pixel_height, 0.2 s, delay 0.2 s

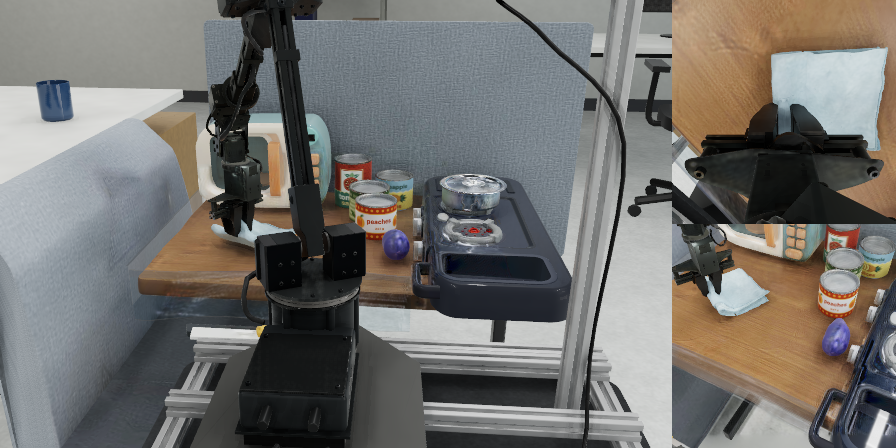R -145 356 919, 0 100 1, 61 -1 79, 9. Camera 398, 0 36 93, 100 0 0

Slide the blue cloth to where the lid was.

R209238038499498500491
